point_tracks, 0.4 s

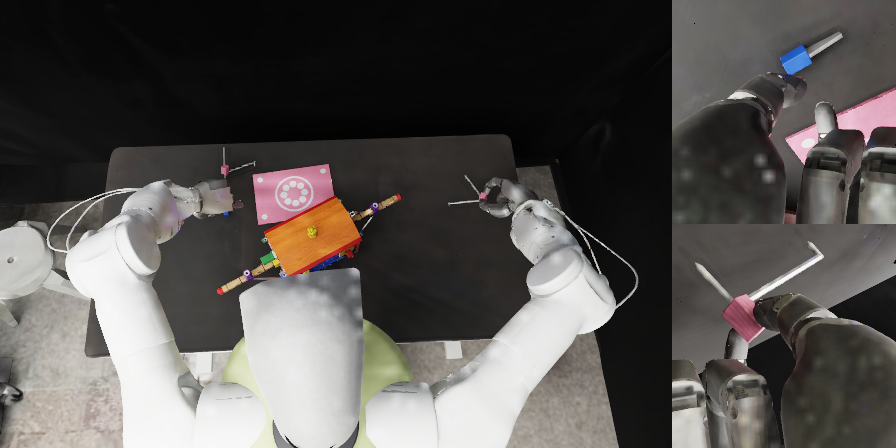R 402 -74 1252, -46 6 89, -55 76 -34, 14, tips -38 -82 196, -36 -103 196, -20 -74 103, 1 -77 96, 20 -84 87. L -301 -47 1247, -9 2 100, 88 -47 9, 15, tips -42 81 196, -41 105 196, -20 74 102, 0 76 96, 18 82 86. Camera 1217, 1 -33 -94
0: (519.2, 191.8, 1.145)
1: (486.1, 192.4, 1.257)
2: (480.6, 201.6, 1.246)
3: (-0.038, -0.082, 0.196)
4: (-0.036, -0.103, 0.196)
5: (-0.020, -0.074, 0.103)
6: (0.001, -0.077, 0.096)
7: (0.020, -0.084, 0.087)
10: (218.2, 204.0, 1.127)
11: (231.2, 203.7, 1.248)
12: (219.6, 209.7, 1.245)
13: (-0.042, 0.081, 0.196)
14: (-0.041, 0.105, 0.196)
15: (-0.020, 0.074, 0.102)
16: (0.000, 0.076, 0.096)
17: (0.018, 0.082, 0.086)

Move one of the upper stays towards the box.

0: (518.9, 191.7, 1.145)
1: (484.7, 194.1, 1.255)
2: (481.5, 199.6, 1.248)
10: (217.4, 204.7, 1.133)
11: (230.7, 203.2, 1.253)
12: (218.7, 207.9, 1.251)
